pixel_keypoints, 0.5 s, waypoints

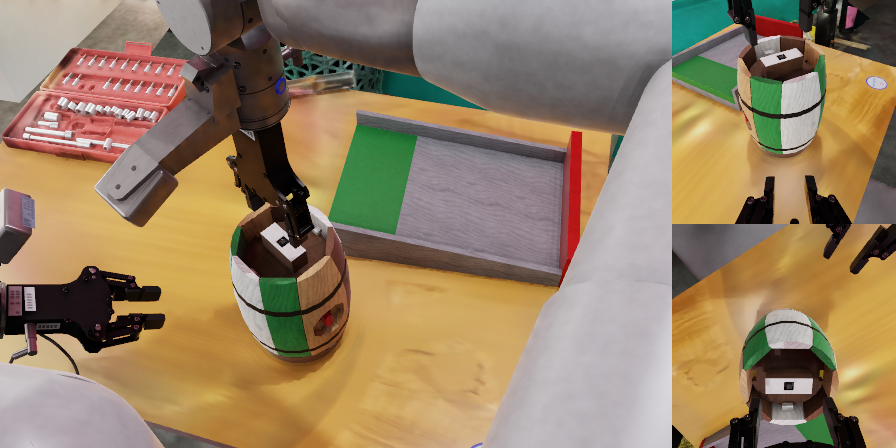R -59 -8 672, 8 62 78, -67 -55 50, 59. L -196 88 712, 88 4 47, 29 73 -61, 28. Camera 725, -8 -62 -78

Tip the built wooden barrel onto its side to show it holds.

R427390534473548528423480530 L191627500318649502313599498
